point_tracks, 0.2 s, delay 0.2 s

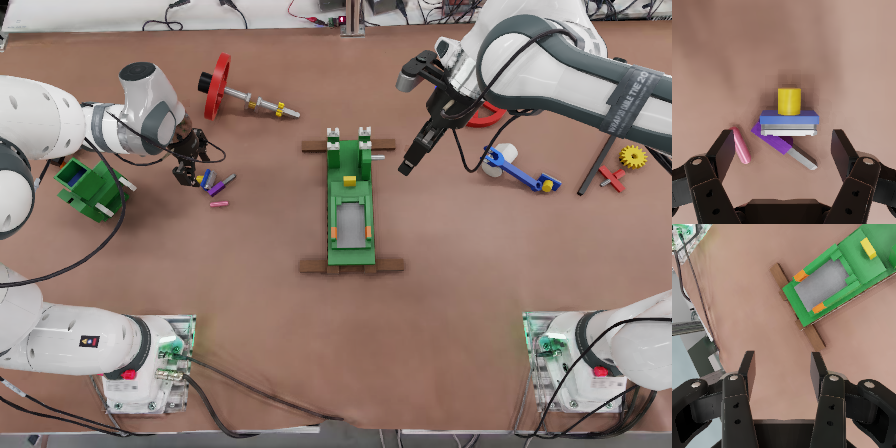R 140 -113 749, -35 59 73, 48 -55 68, 46. L -364 -139 1096, 7 45 89, 18 -88 43, 78. Camera 1042, -3 -33 -94
0: (447.0, 112.2, 0.662)
1: (404.6, 171.5, 0.727)
2: (417.4, 155.4, 0.772)
10: (184.1, 145.2, 0.989)
11: (207.6, 157.9, 1.117)
12: (195.9, 188.0, 1.075)

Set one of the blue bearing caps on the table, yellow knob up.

10: (188.0, 146.5, 1.004)
11: (211.5, 159.3, 1.131)
12: (200.1, 188.8, 1.089)
